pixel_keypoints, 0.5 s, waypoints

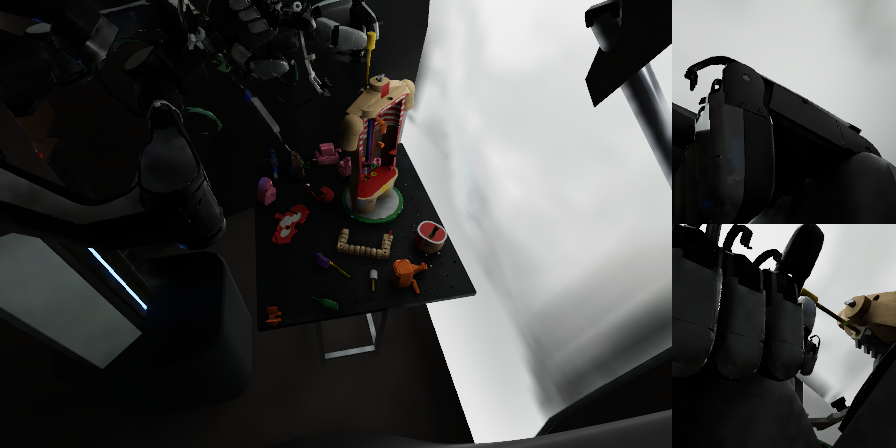R -62 -262 489, 83 54 15, -54 84 -8, 52, tips 50 118 76, 54 42 81, 28 80 14, 41 79 -2, 54 79 -14. L 54 -329 597, 51 20 -84, 79 -49 37, 7, tips 39 -88 70, 38 -53 73, 23 -73 15, 37 -72 0, 53 -72 -12. Camera 630, -2 -65 -76

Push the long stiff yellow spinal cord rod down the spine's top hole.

R384150500472196501442261499t500499500i500501500 L496241498534215494526220498t500499500i500500500
